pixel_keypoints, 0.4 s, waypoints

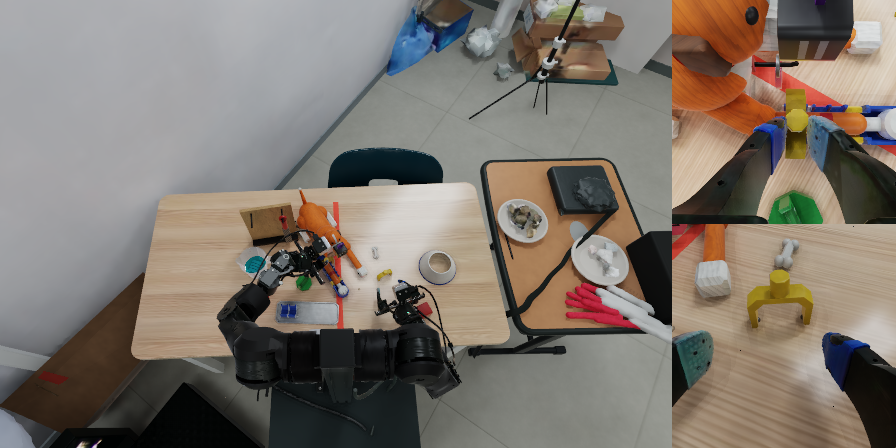R 173 201 1287, -33 -59 74, 93 -32 16, 69. L -36 118 1276, 57 3 82, 52 76 -39, 13. Camera 1276, -1 -46 -89

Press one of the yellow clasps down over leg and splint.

R570633501540600501568585502 L466557501492558503489550499
